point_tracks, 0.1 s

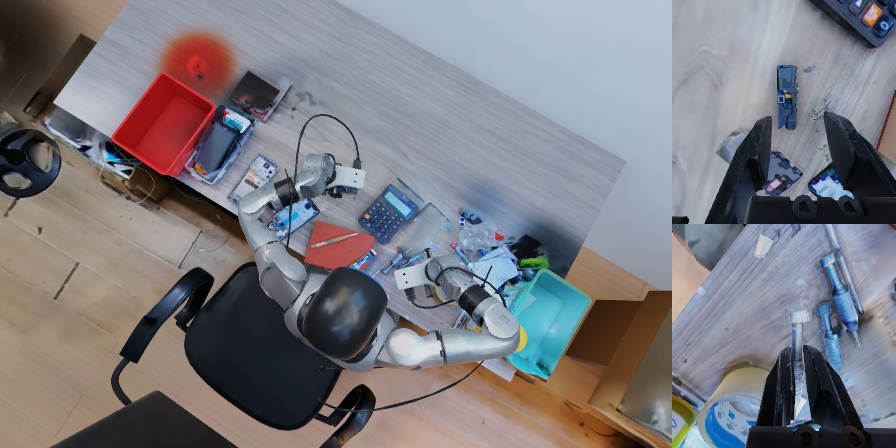R 212 133 1153, -19 20 96, -24 -96 16, 8. L 11 -98 1204, 31 22 92, -15 97 -18, 39. Camera 1218, 0 -15 -99
0: (436.8, 270.6, 1.038)
1: (419.4, 280.7, 1.151)
2: (416.5, 270.1, 1.155)
10: (325.1, 173.2, 1.093)
11: (338.3, 198.3, 1.199)
12: (341.5, 177.2, 1.210)

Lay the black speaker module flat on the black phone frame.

0: (436.9, 270.1, 1.036)
1: (418.8, 279.2, 1.149)
2: (416.6, 271.2, 1.152)
10: (326.8, 171.5, 1.087)
11: (340.9, 196.0, 1.193)
12: (344.2, 174.7, 1.202)
